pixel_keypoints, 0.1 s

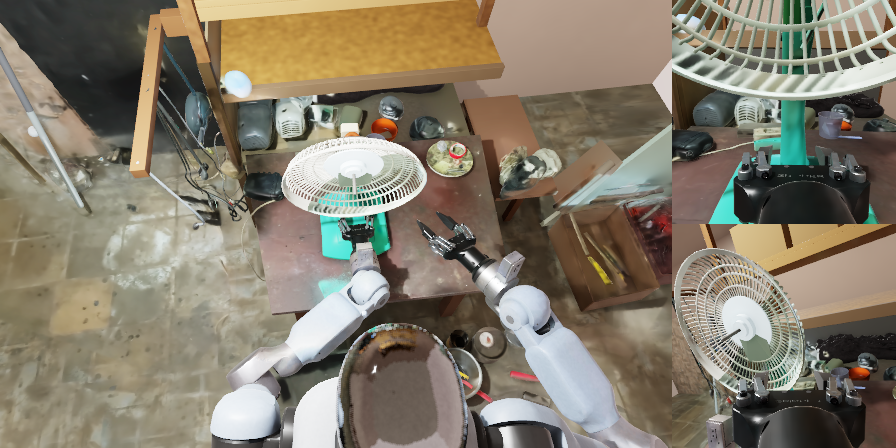R 225 -13 1097, -57 -64 52, 82 -34 47, 62. L 50 -51 1356, -13 -74 66, 99 -12 5, 58. Camera 1258, -1 -49 -87

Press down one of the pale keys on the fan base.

R628542500581500502604485498 L523532484528483487506488488
